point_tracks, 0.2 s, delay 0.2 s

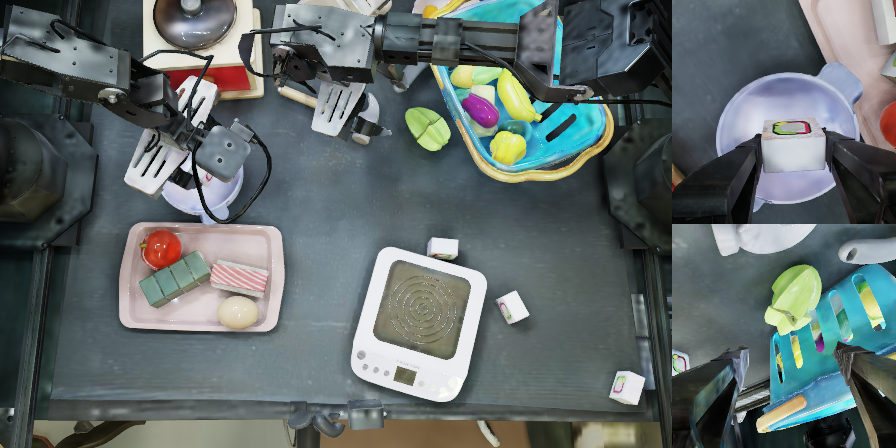R 77 -156 814, 57 20 80, 37 -93 -3, 56. L -176 -75 798, 22 34 91, -47 86 -21, 37. Camera 848, 1 -25 -97
0: (343.4, 72.2, 0.718)
1: (382.3, 134.3, 0.815)
2: (403.5, 81.9, 0.813)
10: (158.7, 122.5, 0.688)
11: (192.2, 185.6, 0.792)
12: (214.1, 149.6, 0.804)

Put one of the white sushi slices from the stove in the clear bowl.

0: (350.6, 73.9, 0.728)
1: (387.4, 135.0, 0.825)
2: (408.9, 82.6, 0.823)
10: (157.4, 123.0, 0.693)
11: (191.0, 183.6, 0.798)
12: (210.1, 152.4, 0.808)
